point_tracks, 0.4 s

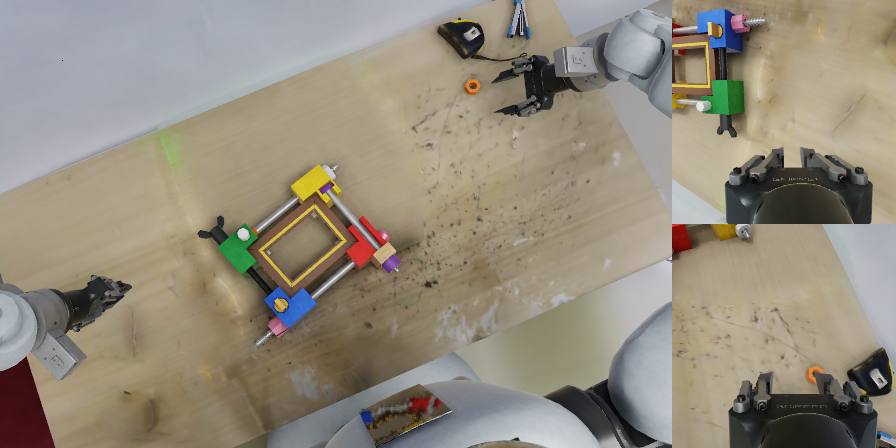R 292 -231 1229, -51 7 86, -11 -99 2, 51. L -345 111 1104, 25 -7 97, -68 69 23, 20. Camera 1239, 0 -22 -98
0: (548.5, 80.2, 1.126)
1: (499.2, 116.2, 1.228)
2: (494.9, 77.5, 1.229)
10: (78.5, 305.7, 0.988)
11: (116.6, 300.4, 1.108)
12: (131.6, 284.0, 1.099)

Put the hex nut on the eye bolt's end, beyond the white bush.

0: (546.8, 90.4, 1.133)
1: (500.1, 118.0, 1.243)
2: (490.5, 80.0, 1.228)
10: (78.6, 305.6, 0.988)
11: (116.7, 300.4, 1.109)
12: (131.8, 283.9, 1.099)
